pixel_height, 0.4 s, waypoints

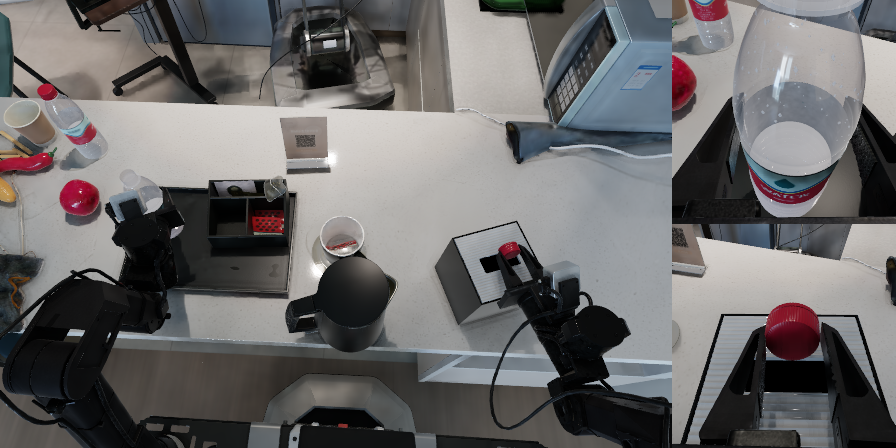R 295 661 262, -27 16 95, 96 0 27, 32. L -353 697 391, -37 21 91, 93 0 37, 60. Camera 855, 0 90 44, 100 0 0

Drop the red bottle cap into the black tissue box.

R511256194500500500468 L151204132500500500459
